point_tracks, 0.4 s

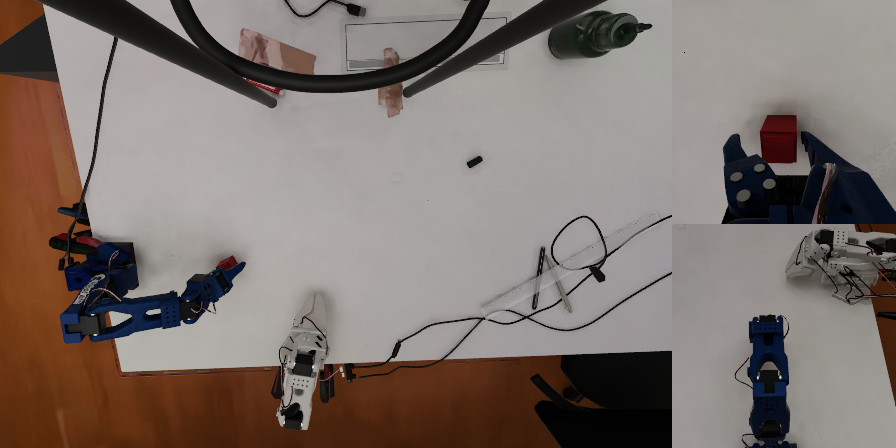R -229 99 786, 7 -25 97, -90 39 17, 53. Camera 767, 0 25 -97
0: (201.8, 297.1, 0.670)
1: (240.6, 265.2, 0.780)
2: (210.7, 278.3, 0.792)

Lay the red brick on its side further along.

0: (201.8, 296.5, 0.675)
1: (240.4, 264.7, 0.785)
2: (210.2, 278.0, 0.797)
